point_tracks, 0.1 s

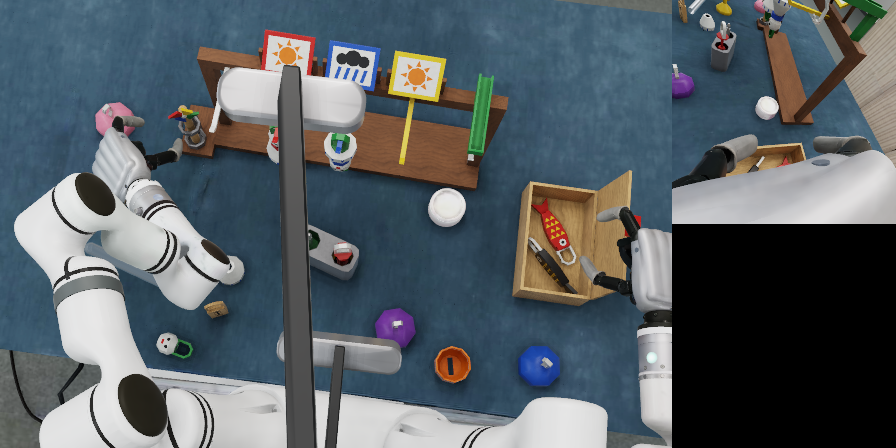R 356 24 1149, -64 -35 68, 34 -93 -15, 52, tips -3 87 134, -15 130 153, -14 79 81, -30 80 71, -46 83 61. L -280 -141 1316, 45 -60 66, -87 -46 17, 61, tips 3 79 136, 19 135 150, 18 80 81, 34 81 71, 54 79 71. Camera 1354, 0 -26 -97
0: (675.8, 275.2, 1.067)
1: (585.3, 265.4, 1.154)
2: (605.6, 217.0, 1.143)
3: (-0.003, 0.087, 0.134)
4: (-0.015, 0.130, 0.153)
5: (-0.014, 0.079, 0.081)
6: (-0.030, 0.080, 0.071)
7: (-0.046, 0.083, 0.061)
10: (110.0, 177.2, 1.237)
11: (136.6, 123.1, 1.324)
12: (179.6, 146.0, 1.309)
13: (0.003, 0.079, 0.136)
14: (0.019, 0.135, 0.150)
15: (0.018, 0.080, 0.081)
16: (0.034, 0.081, 0.071)
17: (0.054, 0.079, 0.071)

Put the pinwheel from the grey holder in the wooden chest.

0: (675.8, 275.2, 1.067)
1: (584.5, 267.3, 1.155)
2: (606.5, 215.0, 1.143)
3: (-0.003, 0.087, 0.133)
10: (121.1, 169.4, 1.235)
11: (153.2, 117.4, 1.322)
12: (193.0, 145.6, 1.309)
